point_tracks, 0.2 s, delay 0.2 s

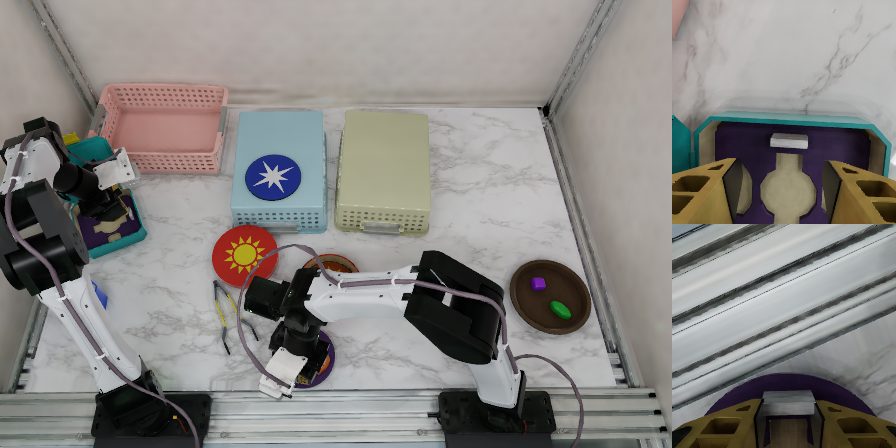R -78 276 932, -17 76 62, -92 -35 18, 25. L -455 -47 1066, 29 27 92, 45 81 -38, 42. Camera 969, 1 -51 -86
0: (302.1, 333.0, 0.858)
1: (305.1, 379.0, 0.928)
2: (282.8, 369.1, 0.936)
10: (76.5, 182.2, 0.955)
11: (124.1, 213.7, 1.054)
12: (115.6, 190.3, 1.077)

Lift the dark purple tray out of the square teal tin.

0: (308.5, 322.7, 0.816)
1: (300.8, 366.6, 0.891)
2: (291.1, 361.0, 0.895)
10: (76.5, 182.3, 0.955)
11: (124.0, 213.7, 1.054)
12: (115.5, 190.4, 1.078)
